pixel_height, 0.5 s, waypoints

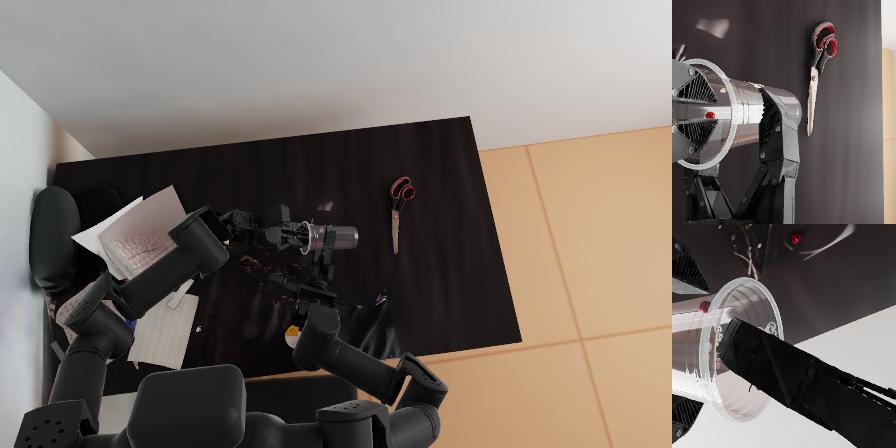R -26 1289 373, 12 35 93, 33 -90 30, 76. L -77 1268 359, 71 70 7, 10 0 -100, 14. Camera 1386, 0 95 30, 100 0 0

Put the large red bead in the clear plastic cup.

R326234096500500500497 L302236128500500500499
